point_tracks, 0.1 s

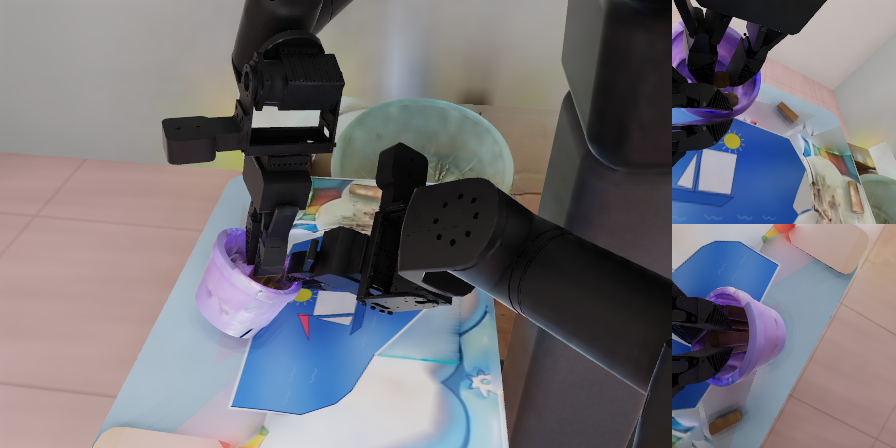R -88 45 795, -19 81 55, -36 -58 73, 20. L -46 61 814, -57 15 81, 79 37 49, 7. Camera 587, 0 -81 -58
0: (275.8, 176.3, 0.729)
1: (266.9, 272.5, 0.780)
2: (257.5, 251.6, 0.810)
10: (356.7, 263.8, 0.717)
11: (307.9, 277.3, 0.821)
12: (289.5, 270.0, 0.808)

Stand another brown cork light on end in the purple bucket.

0: (272.0, 187.5, 0.735)
1: (262.1, 279.2, 0.790)
2: (255.2, 263.4, 0.813)
10: (356.8, 263.6, 0.717)
11: (305.6, 276.4, 0.819)
12: (292.2, 271.0, 0.810)
